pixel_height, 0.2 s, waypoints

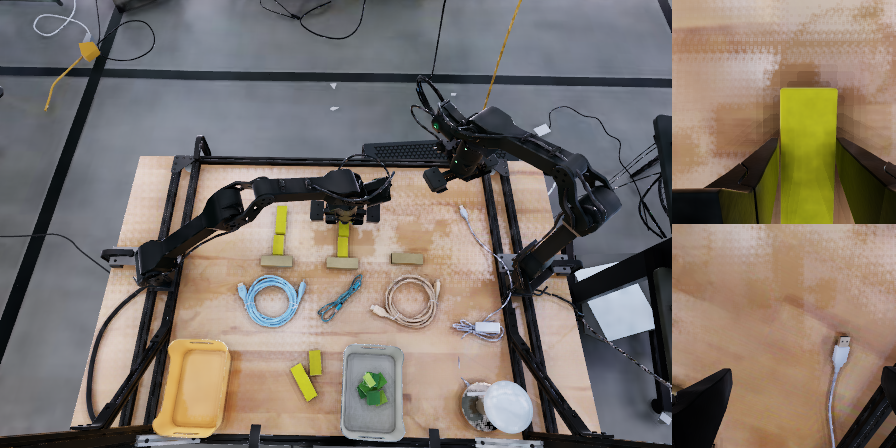R 306 906 519, 0 100 1, 90 -1 43, 80. L 31 1023 476, 0 98 20, 100 0 -2, 27. Camera 1043, 1 91 41, 100 -1 0

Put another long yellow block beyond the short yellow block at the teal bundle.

R453185138 L344220014500500500487
